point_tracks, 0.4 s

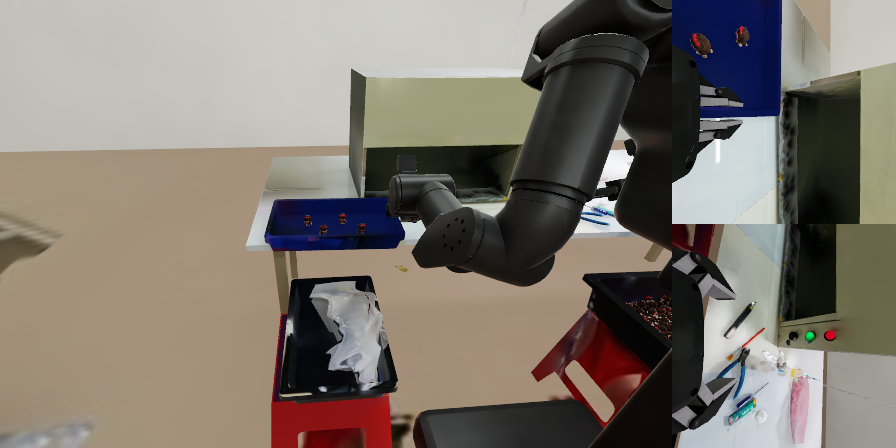R 748 -83 910, -18 9 98, 98 -10 19, 107. L 181 -36 939, -3 12 99, 100 -2 4, 22. Camera 495, 0 -86 -51
0: (635.2, 187.5, 0.793)
1: (571.4, 197.9, 0.898)
2: (606.4, 194.2, 0.922)
10: (405.5, 205.2, 0.820)
11: (402.1, 212.1, 0.940)
12: (388.6, 212.3, 0.938)

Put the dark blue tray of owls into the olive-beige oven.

10: (405.6, 206.3, 0.822)
11: (400.6, 213.0, 0.941)
12: (390.2, 213.2, 0.940)
